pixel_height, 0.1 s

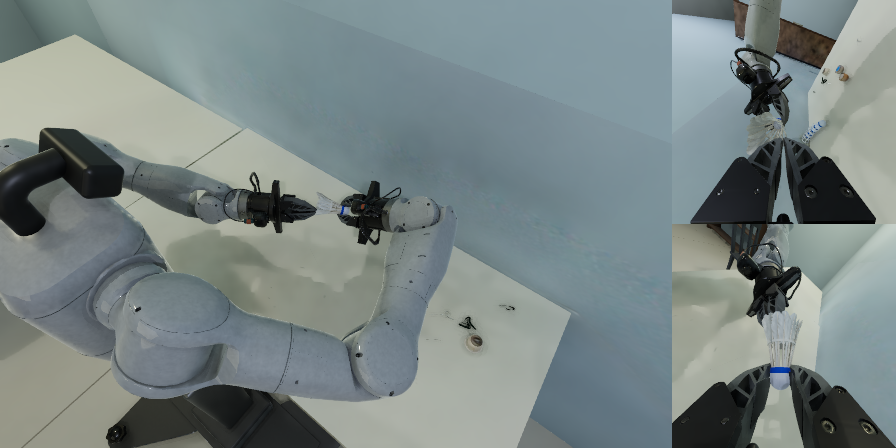R 28 708 580, -68 52 53, 23 -53 82, 22. L -52 717 588, 99 -1 -12, -3 95 -32, 0. Camera 883, 1 80 60, 100 -1 0

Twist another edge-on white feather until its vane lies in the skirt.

R344211175500500500478 L313210167512499498513
